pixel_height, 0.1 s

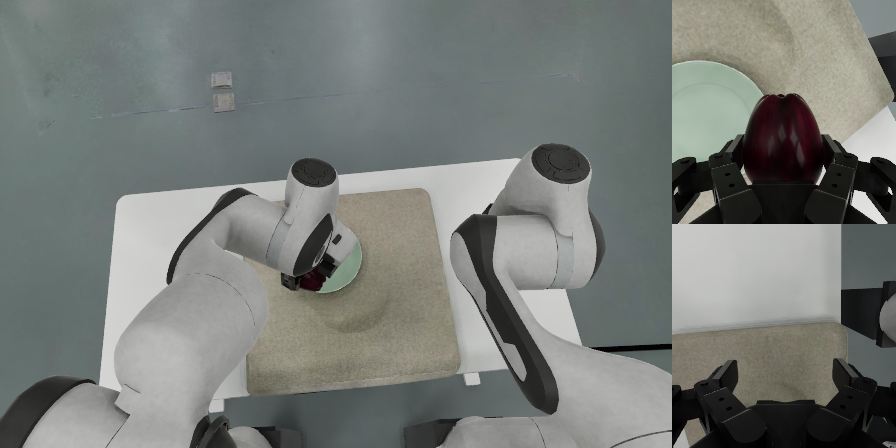R 265 848 304, 0 100 -3, 3 -3 -100, 85. L -82 967 322, -12 98 -16, -52 -20 -83, 64. Camera 1155, -2 91 41, 100 2 0

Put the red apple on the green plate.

L316248144494501499460
